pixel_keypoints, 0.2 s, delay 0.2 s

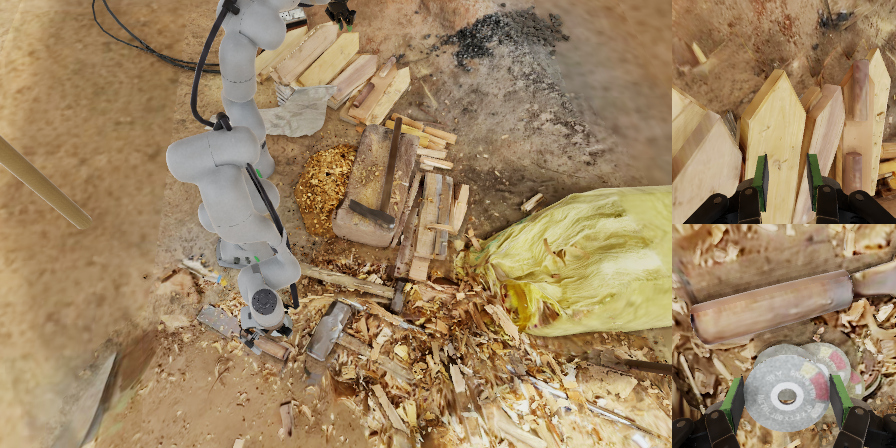R -207 348 1462, -5 42 91, -81 -55 21, 77. L 41 -828 1810, 29 35 89, 84 35 -41, 37. Camera 1524, 0 -45 -89

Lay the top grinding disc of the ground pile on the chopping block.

R437638500450661501431639500 L502173500514209501505206499
